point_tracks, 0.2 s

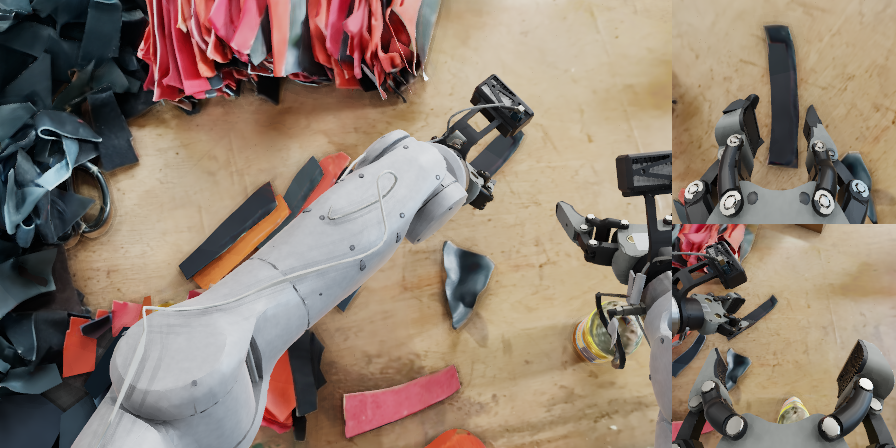R 297 -28 860, -10 -63 77, 99 -11 5, 121. L 177 -69 1047, 42 -13 90, 67 72 -20, 45. Camera 1025, 0 -27 -96
0: (663.9, 274.3, 0.768)
1: (551.5, 204.8, 0.857)
2: (681.3, 190.7, 0.864)
10: (445.7, 177.8, 0.939)
11: (490.9, 187.8, 1.041)
12: (455.8, 152.6, 1.054)

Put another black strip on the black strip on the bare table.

10: (441.2, 176.8, 0.923)
11: (490.6, 194.2, 1.024)
12: (444.9, 149.4, 1.041)
